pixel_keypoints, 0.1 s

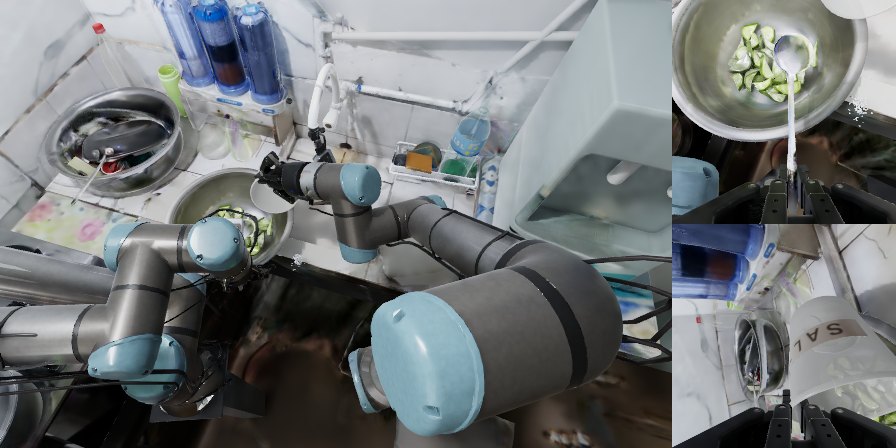R -174 -110 843, -73 -12 67, 39 74 55, 10. L -214 124 806, -13 32 94, 99 0 13, 12. Camera 930, 1 -51 -86

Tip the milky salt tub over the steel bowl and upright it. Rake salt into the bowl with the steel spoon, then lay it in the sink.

R441446534407421520410432515 L381550503395567502387569504
